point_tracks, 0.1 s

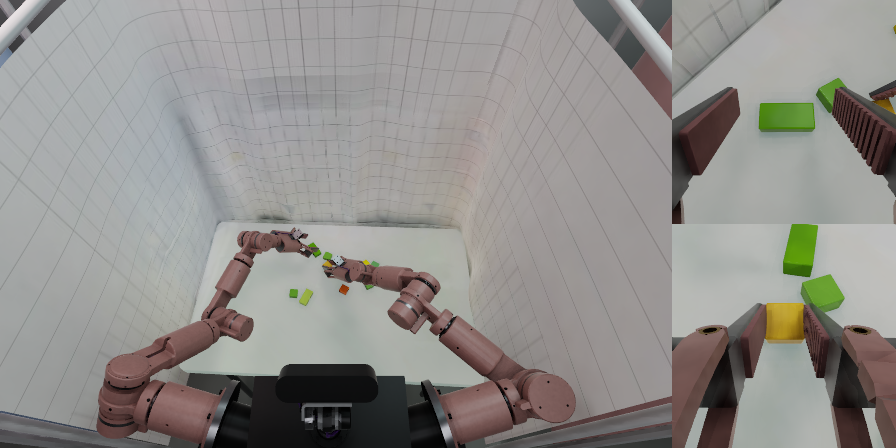R -28 156 1465, -48 -2 87, 71 -59 38, 27. L -95 72 1479, 57 7 82, 57 68 -46, 66. Camera 1340, -1 -55 -83
0: (344.6, 269.2, 1.360)
1: (324.2, 269.2, 1.456)
2: (333.0, 261.4, 1.474)
10: (290.1, 241.9, 1.381)
11: (317.3, 250.9, 1.459)
12: (305.1, 235.1, 1.498)

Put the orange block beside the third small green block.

0: (344.7, 269.5, 1.362)
1: (325.2, 268.6, 1.460)
2: (332.0, 262.6, 1.473)
10: (290.1, 241.9, 1.381)
11: (317.3, 251.0, 1.459)
12: (304.9, 235.0, 1.499)
